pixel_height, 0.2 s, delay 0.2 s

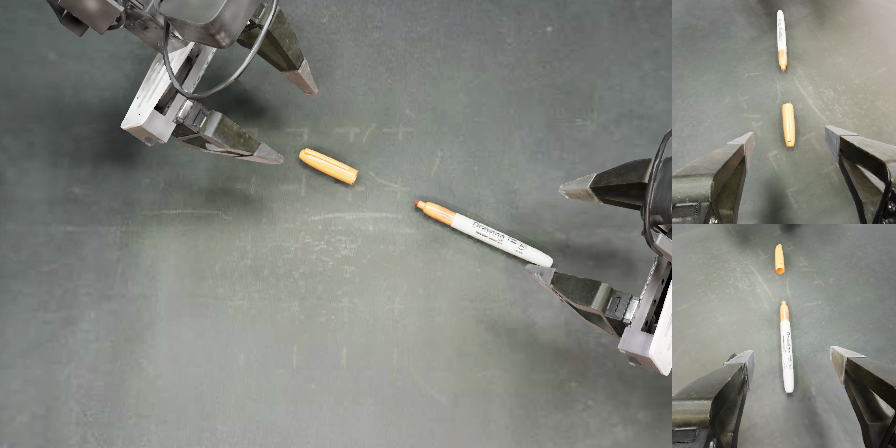R 168 632 178, -75 55 37, 43 -2 90, 61. L -38 638 275, 74 58 -35, -42 -2 -91, 61. Camera 708, 1 96 28, 100 -1 0

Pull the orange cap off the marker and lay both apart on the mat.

R570234088499500501501 L267101085500500499501
